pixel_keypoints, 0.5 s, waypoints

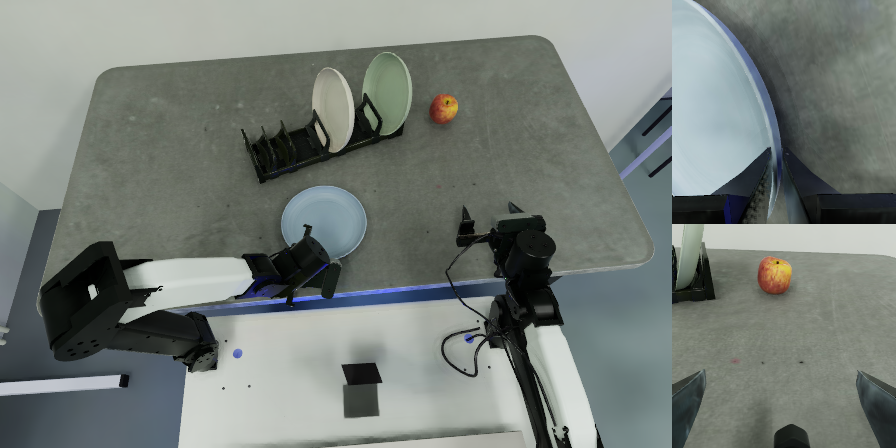R 319 -31 837, -8 -71 70, 100 -9 2, 94. L -60 75 872, 20 -12 97, -26 95 17, 6. Camera 831, -1 -46 -89

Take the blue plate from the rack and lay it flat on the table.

R672542500 L457571505472556504474545505
